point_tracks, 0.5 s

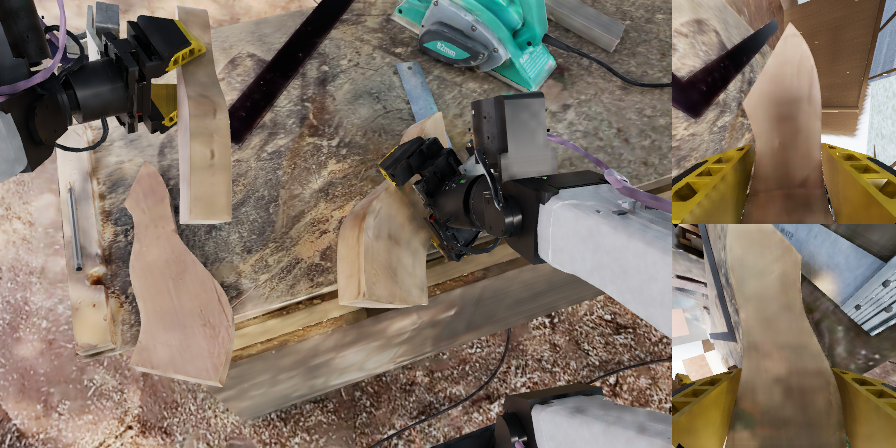R 95 -31 623, -42 -7 90, 58 74 33, 85. L -165 -175 569, 75 -36 55, 32 -53 -79, 62. Camera 595, 1 -48 -87
0: (476.9, 202.2, 0.515)
1: (388.7, 166.5, 0.606)
2: (433.6, 230.4, 0.641)
10: (82.7, 93.3, 0.503)
11: (194.5, 40.9, 0.537)
12: (188.3, 96.6, 0.601)

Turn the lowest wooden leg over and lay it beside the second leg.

0: (493.6, 185.6, 0.516)
1: (400.3, 135.1, 0.576)
2: (409.4, 179.3, 0.616)
10: (98.4, 118.7, 0.448)
11: (208.5, 108.3, 0.538)
12: (188.6, 132.0, 0.560)
